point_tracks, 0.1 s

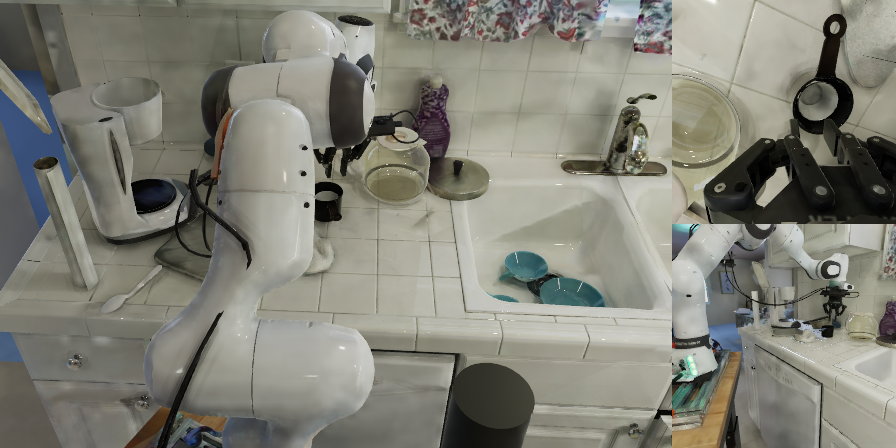R 0 -117 1441, -10 76 64, -94 13 -31, 32. Camera 1095, 0 -78 -62
0: (341.9, 123.6, 1.365)
1: (346.9, 169.4, 1.449)
2: (324.7, 171.9, 1.433)

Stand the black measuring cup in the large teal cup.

0: (345.8, 125.4, 1.372)
1: (352.5, 172.6, 1.451)
2: (330.1, 174.9, 1.437)
